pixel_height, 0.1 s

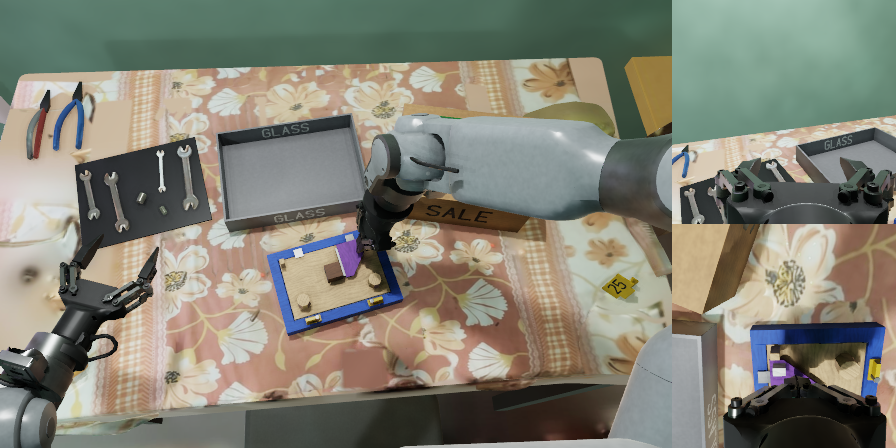R 42 870 332, -22 97 -7, 29 -1 -96, 0. L -312 715 284, 23 26 94, 97 1 -24, 89. Camera 916, 0 91 41, 100 0 0

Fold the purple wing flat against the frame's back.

R350251065501500501500
